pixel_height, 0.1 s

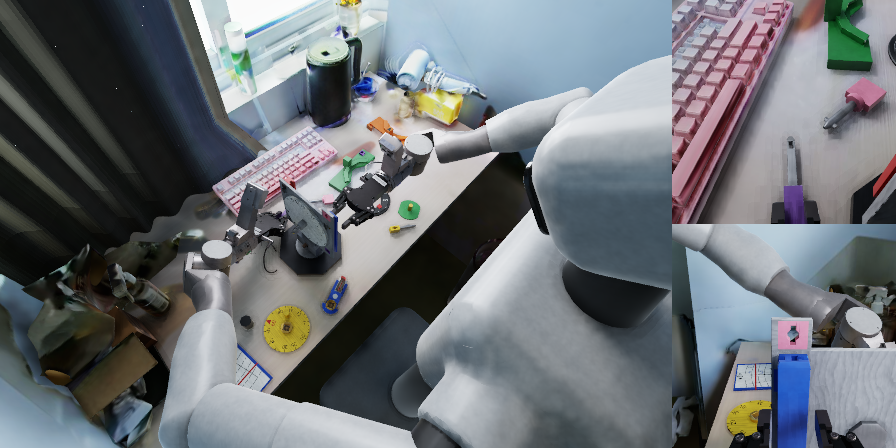R 12 625 394, -70 1 -71, -71 0 70, 31. L -143 780 498, 44 49 75, 86 0 -51, 13. Camera 798, 0 85 52, 100 0 0

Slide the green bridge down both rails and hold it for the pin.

R340218173500500500499 L281214028500500500487
